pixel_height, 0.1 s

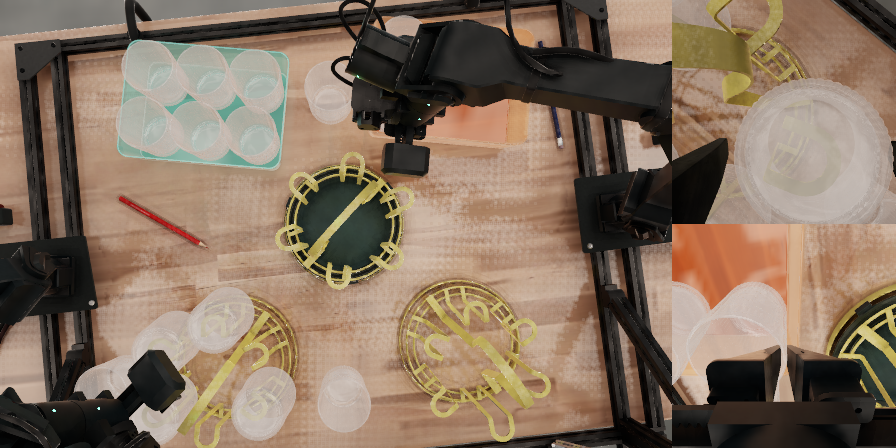R 97 706 187, -13 99 1, -9 0 -100, 4. L -236 630 -225, 29 93 -25, -70 2 -72, 78. Camera 799, 1 100 4, 100 -1 0

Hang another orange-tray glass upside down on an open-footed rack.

R400115126500500501496 L150418171500499500502
